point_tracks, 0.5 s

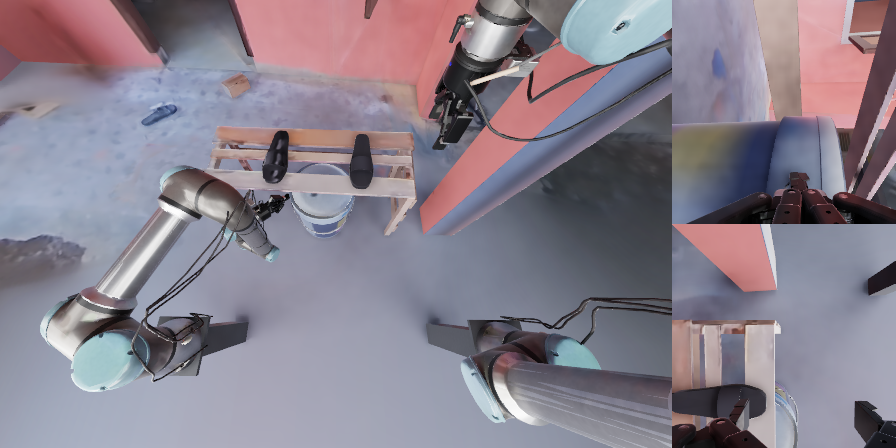R 227 -208 482, 0 38 93, -7 92 -38, 88. L -231 -131 1007, 73 -56 39, 11 -47 -88, 0. Camera 1178, -1 -38 -92
0: (464.7, 80.4, 0.371)
1: (432.6, 116.0, 0.503)
2: (437.5, 151.8, 0.462)
10: (266.0, 210.0, 0.961)
11: (287.5, 195.4, 0.998)
12: (287.9, 197.9, 1.016)

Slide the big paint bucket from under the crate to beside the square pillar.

0: (464.9, 80.3, 0.371)
1: (432.8, 116.0, 0.502)
2: (437.6, 151.8, 0.462)
10: (266.9, 211.1, 0.956)
11: (288.5, 196.5, 0.993)
12: (289.0, 198.9, 1.010)
